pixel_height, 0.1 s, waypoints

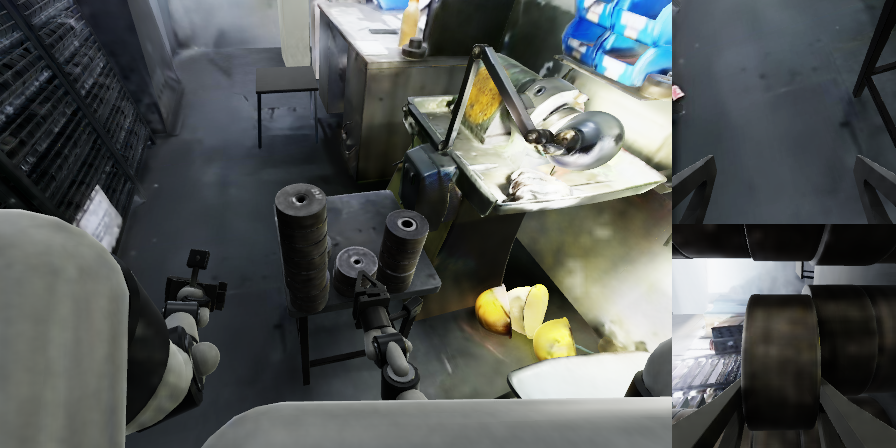R 84 618 459, -20 5 98, 1 100 -5, 41. L -316 724 505, -12 66 74, 98 18 0, 89. Base. Camera 723, 3 69 72, 100 -4 0

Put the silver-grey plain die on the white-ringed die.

R362279107501500500486 L203287000501500500500 B500500500
